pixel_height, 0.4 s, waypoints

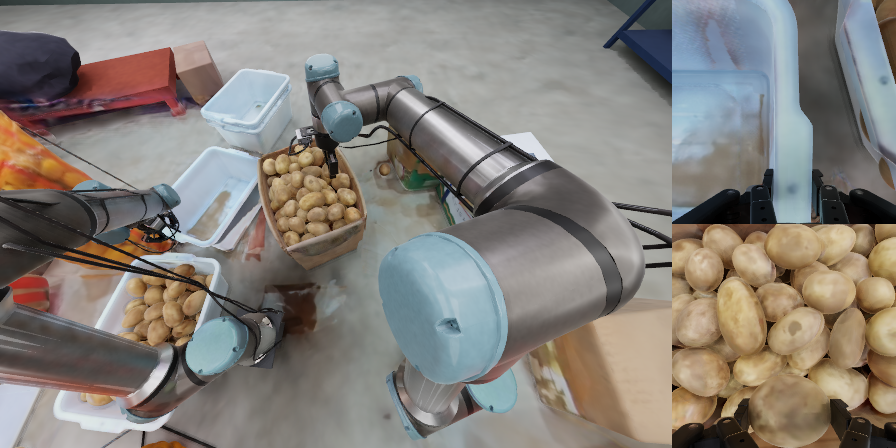R -39 536 488, 0 100 -1, -25 1 97, 74. L -715 738 331, 0 100 0, -35 0 -94, 35. Camera 941, -3 89 45, 100 4 0

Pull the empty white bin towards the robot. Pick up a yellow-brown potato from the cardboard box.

R330165424501500500459 L169239203500500500465
